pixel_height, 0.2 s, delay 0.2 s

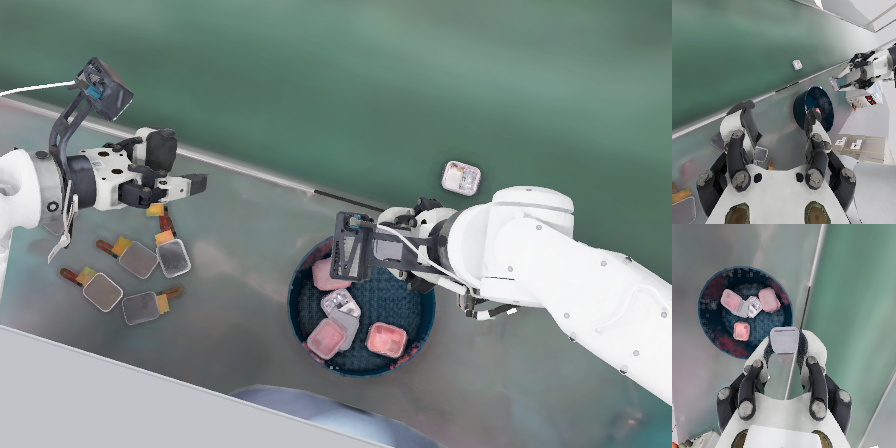R 66 1080 184, -45 88 16, 11 -13 99, 36. L -171 1060 269, 84 48 26, 53 -57 -63, 63. Camera 1225, 0 98 19, 100 0 0

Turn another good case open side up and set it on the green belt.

R404214169513498544489 L262159172468524464501
